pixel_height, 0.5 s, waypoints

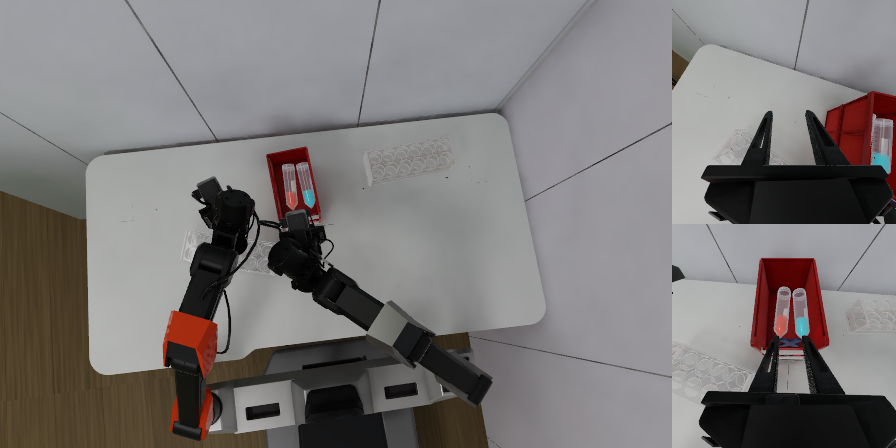R -60 1087 208, -15 52 84, 98 -5 20, 28. L -243 1066 252, -36 60 71, 89 -1 46, 42. Camera 1245, 2 98 17, 100 -2 0

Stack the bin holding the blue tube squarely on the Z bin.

R301220153500500500496 L220196178500500500501
